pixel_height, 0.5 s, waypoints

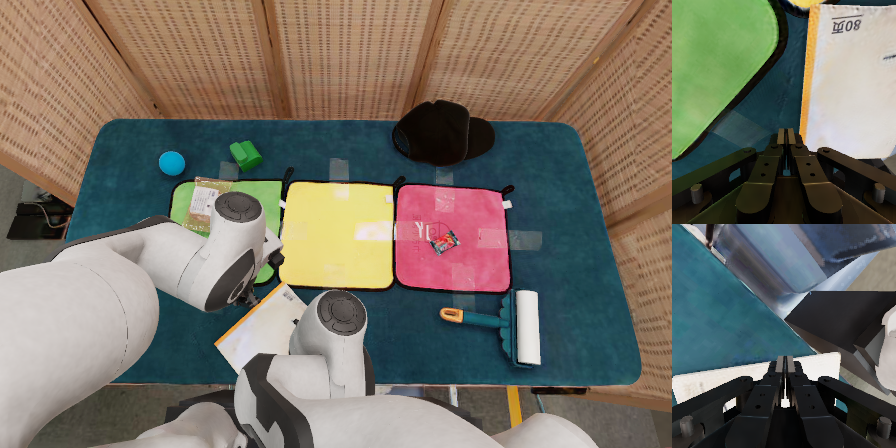R -80 807 -10, -27 94 -22, -67 -34 -66, 1. L -218 805 129, -22 94 -27, 70 -4 -71, 1. Camera 882, 0 94 35, 100 0 0

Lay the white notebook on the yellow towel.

R297366039500500500499 L241302040500500500499
